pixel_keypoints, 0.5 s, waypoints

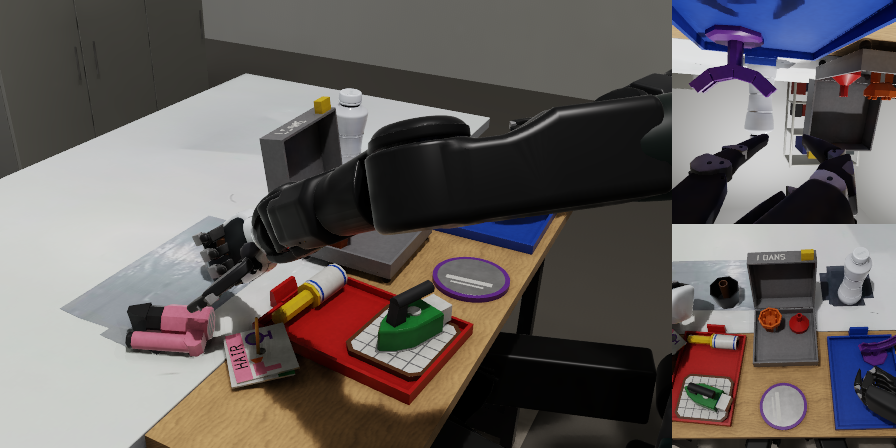R 248 -98 1174, -91 8 41, -32 50 -80, 29, tips 21 70 204, 17 119 202, 3 68 134, -20 76 137, -43 84 138. L -174 98 918, -73 67 15, 10 -12 99, 49, tips 5 80 186, 9 149 182, 20 97 133, 42 104 129, 65 111 125. Camera 578, 1 -88 -48

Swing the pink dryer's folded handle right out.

R735386477660389481655410475t500500500i500500500m500500500 L430518501371602504355622499i500500500
